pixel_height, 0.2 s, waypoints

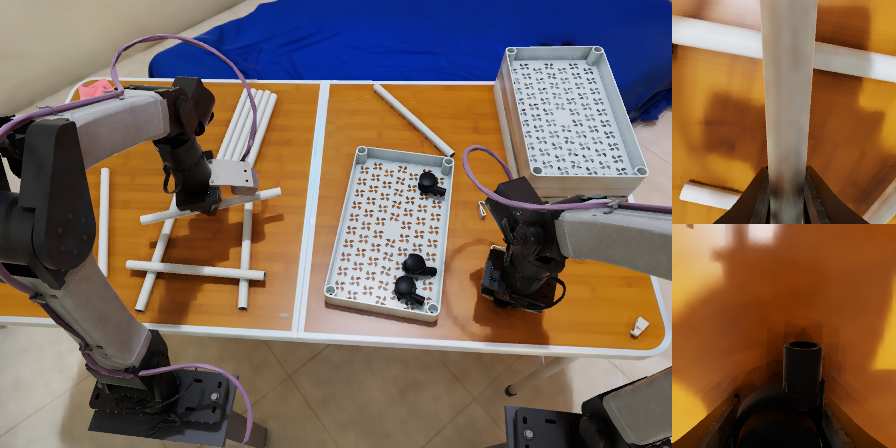R 244 716 261, 0 100 -1, 93 0 -37, 39. L -259 661 421, -2 100 0, 22 0 -98, 15. Camera 731, -4 87 50, 100 5 0

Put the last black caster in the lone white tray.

R504297014500500500493 L225203083504479502485
